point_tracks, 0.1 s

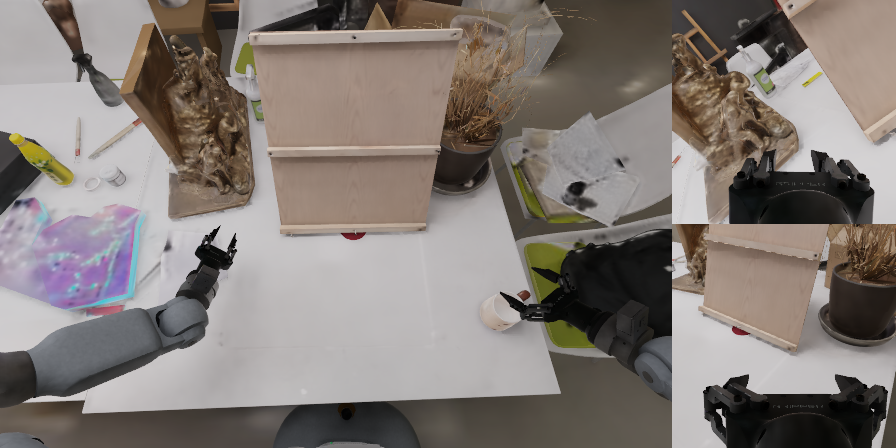R 412 127 795, -47 -37 80, 83 -50 25, 102. L -300 21 952, 7 -61 79, 82 48 30, 43. Camera 1000, -2 -46 -89
0: (568.6, 309.2, 0.699)
1: (497.0, 294.3, 0.780)
2: (534.0, 265.4, 0.810)
10: (211.7, 262.4, 0.858)
11: (237.3, 237.1, 0.962)
12: (216.2, 226.3, 0.943)

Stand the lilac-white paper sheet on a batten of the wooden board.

0: (568.7, 309.2, 0.699)
1: (497.1, 294.4, 0.780)
2: (534.1, 265.4, 0.810)
10: (202.4, 266.2, 0.862)
11: (228.6, 240.2, 0.965)
12: (206.6, 230.9, 0.948)
